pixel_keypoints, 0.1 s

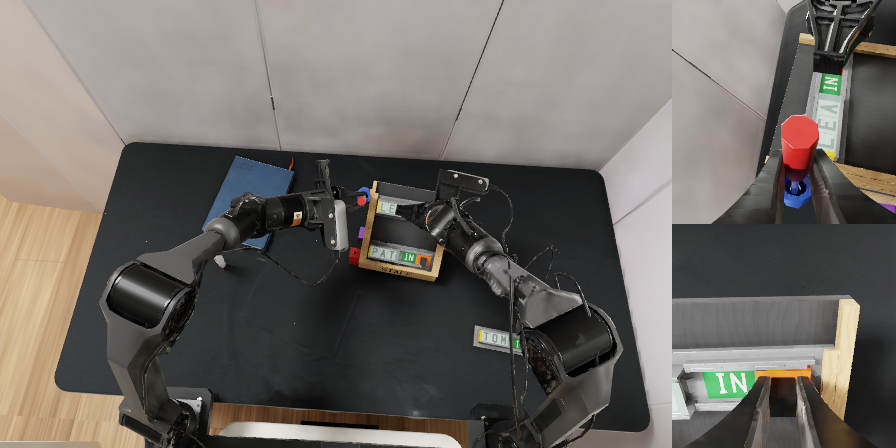R 203 -18 977, 10 -9 99, 97 22 -8, 14. L 43 -48 918, 85 -16 51, 8 98 16, 14. Camera 1012, 1 -41 -91

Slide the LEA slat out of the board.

R611461487596456489609461489 L467476503520471503520456506
